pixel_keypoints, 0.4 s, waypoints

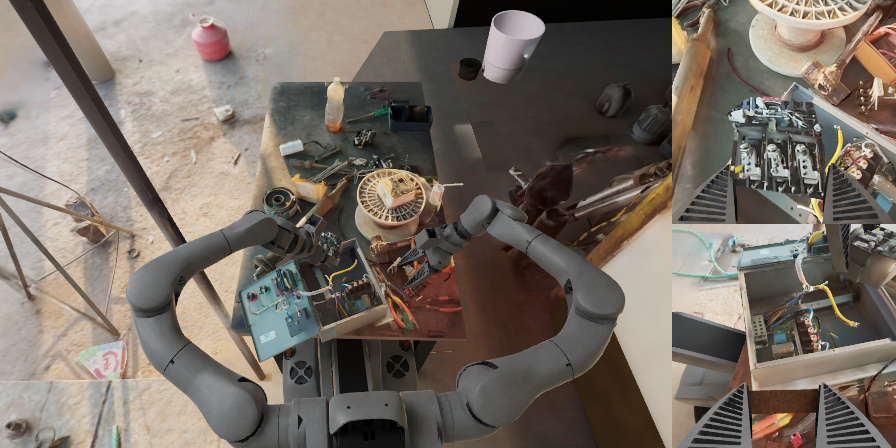R 211 157 1259, -55 58 60, -18 -79 59, 66. L -38 101 1315, 29 22 93, 83 42 -36, 87. Camera 1323, -2 -56 -83

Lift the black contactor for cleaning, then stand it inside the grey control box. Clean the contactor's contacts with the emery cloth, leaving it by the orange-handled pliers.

R614562499590608503581576497 L482542499501553510483544494
